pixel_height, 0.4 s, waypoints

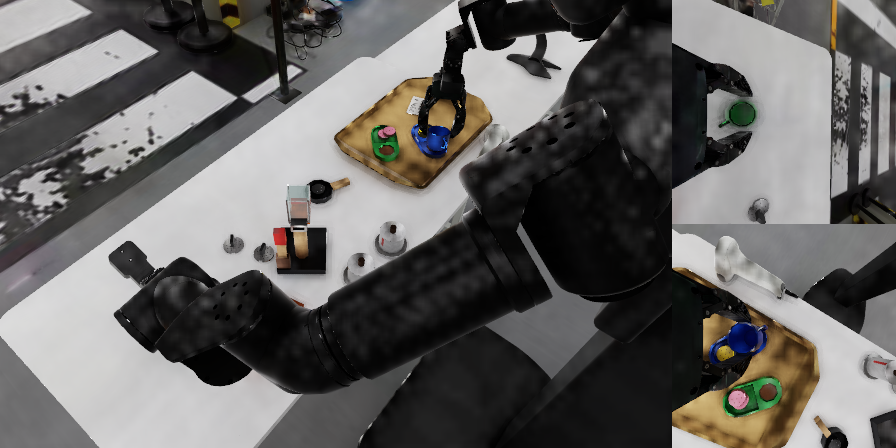R 280 859 988, -4 97 -23, -98 0 18, 60. L -357 881 451, -40 86 31, 61 0 79, 68. Camera 918, 0 79 62, 100 0 0

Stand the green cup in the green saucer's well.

R438133054508500499459 L162318034499500500451
